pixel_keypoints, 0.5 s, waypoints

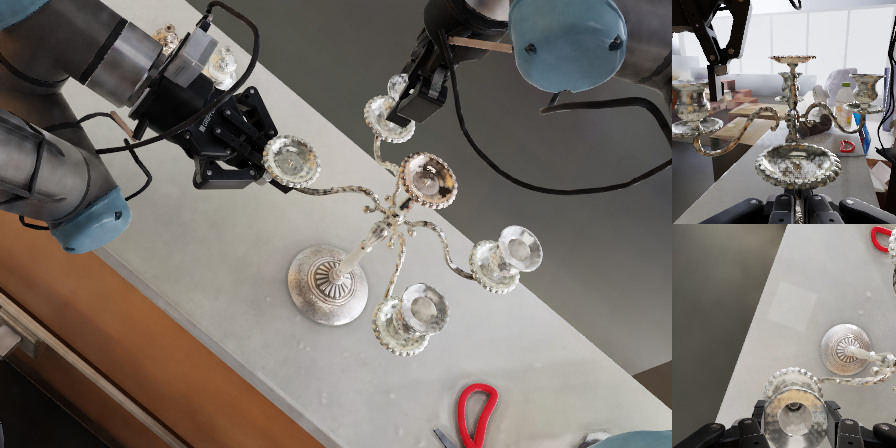R 72 -134 830, -36 42 83, -24 82 -52, 50. L -53 -49 818, 77 54 35, -31 79 -53, 8. Camera 847, 36 -42 -83

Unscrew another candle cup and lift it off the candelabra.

R623208500565295485572331516 L355331500446442502453420497
